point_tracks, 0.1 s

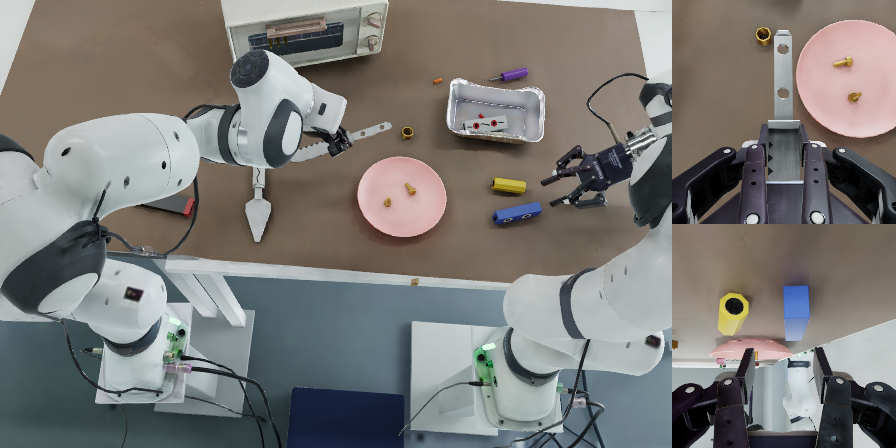R 463 -68 1175, -79 39 47, 21 90 -39, 48. L 15 -178 1137, 43 18 88, 34 87 -35, 30. Camera 1111, 2 -38 -92
0: (607.9, 168.3, 1.118)
1: (545.2, 178.9, 1.188)
2: (556.4, 206.3, 1.162)
10: (316.5, 118.5, 1.032)
11: (347.4, 148.7, 1.129)
12: (339.2, 129.3, 1.146)

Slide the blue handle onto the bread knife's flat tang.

0: (611.6, 172.1, 1.124)
1: (548.5, 182.3, 1.191)
2: (560.1, 209.8, 1.165)
10: (316.5, 118.7, 1.032)
11: (345.0, 143.0, 1.134)
12: (341.6, 135.1, 1.141)
